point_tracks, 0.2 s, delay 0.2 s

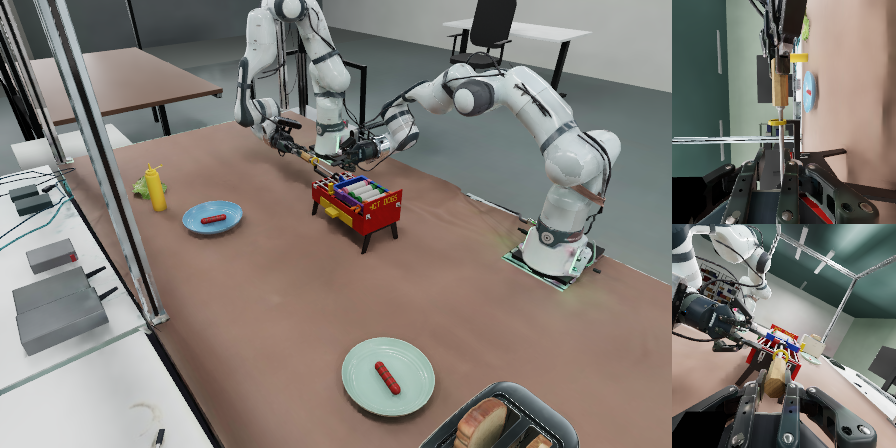R -127 -259 1591, 59 46 -66, -73 -6 -69, 25. L -4 -228 1530, -81 32 -49, 0 84 54, 24. Camera 806, 0 -84 -55
0: (285.5, 143.8, 1.670)
1: (306.7, 155.5, 1.606)
2: (297.3, 153.4, 1.575)
10: (361.1, 152.5, 1.589)
11: (335.0, 166.1, 1.542)
12: (335.0, 154.8, 1.518)

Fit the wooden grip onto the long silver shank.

0: (284.9, 143.6, 1.672)
1: (303.5, 154.6, 1.599)
2: (299.3, 153.7, 1.585)
10: (361.1, 152.5, 1.589)
11: (335.0, 166.0, 1.542)
12: (335.0, 154.8, 1.518)
